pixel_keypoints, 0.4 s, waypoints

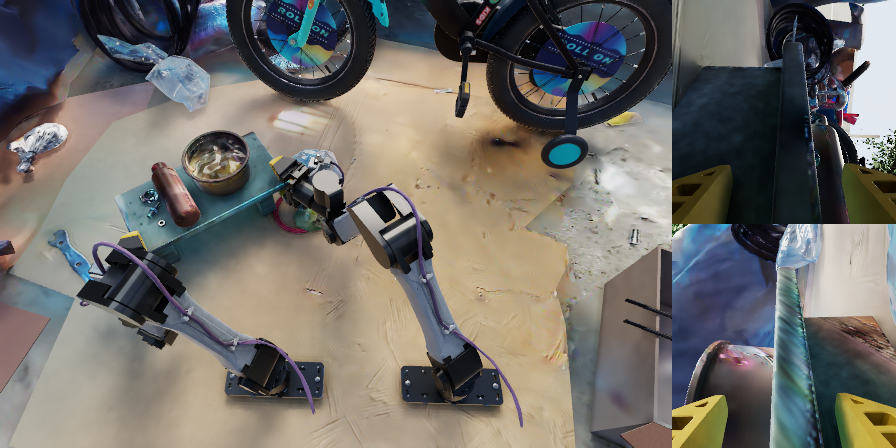R -149 -131 1002, -77 -54 34, 1 53 85, 56. L -443 44 912, -23 -82 53, -5 -53 -85, 58. Camera 890, -1 -52 -85

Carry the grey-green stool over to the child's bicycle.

R476460503437410507442436500 L303595503297513505311536499
